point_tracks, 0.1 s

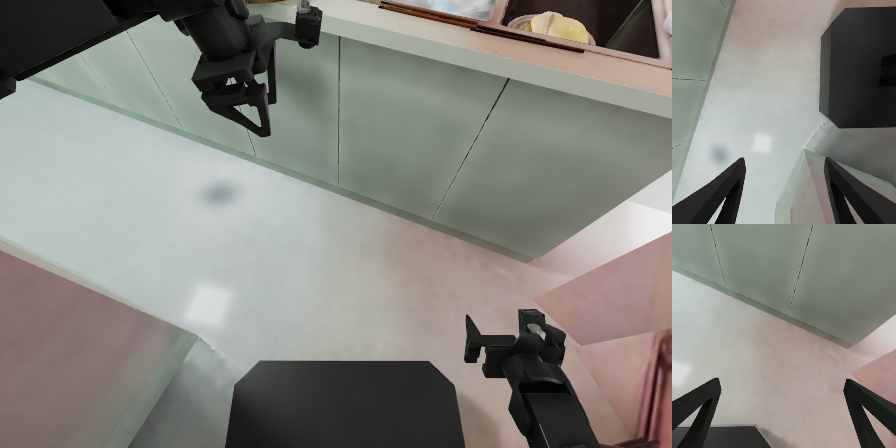R 293 176 539, 9 -45 89, 99 -6 -13, 99. L -94 -148 396, 24 48 84, -2 87 -50, 61. Base. Camera 377, 0 -50 -87
0: (531.1, 382.9, 0.432)
1: (463.9, 321.9, 0.546)
2: (533.8, 320.7, 0.531)
10: (211.6, 15.2, 0.295)
11: (261.0, 134.1, 0.376)
12: (269.3, 92.5, 0.416)
base: (0.000, 0.000, 0.000)

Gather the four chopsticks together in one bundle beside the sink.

0: (531.2, 382.8, 0.432)
1: (463.8, 321.9, 0.546)
2: (533.7, 320.6, 0.531)
10: (211.6, 15.3, 0.295)
11: (261.0, 134.1, 0.376)
12: (269.4, 92.6, 0.416)
base: (0.010, -0.001, -0.009)
